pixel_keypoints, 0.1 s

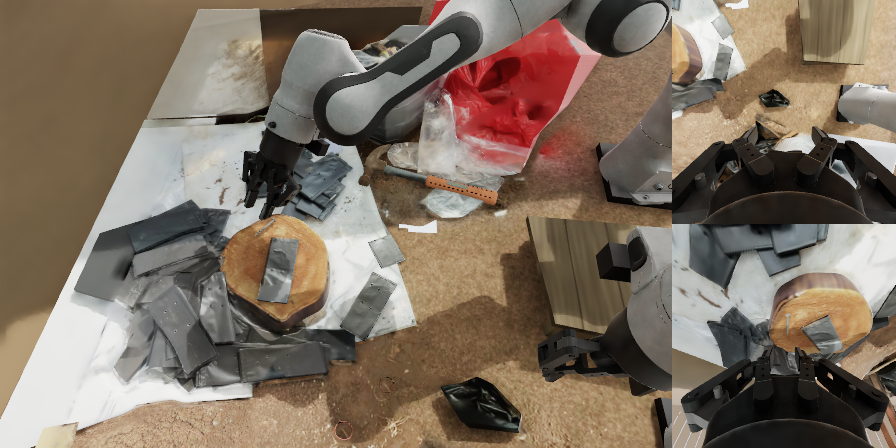R -149 -36 824, -40 81 42, 74 56 -37, 35. L 286 172 477, 2 55 83, 99 13 -11, 85. Camera 806, 0 -55 -83

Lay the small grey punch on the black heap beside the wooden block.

R444394503414465505433488504
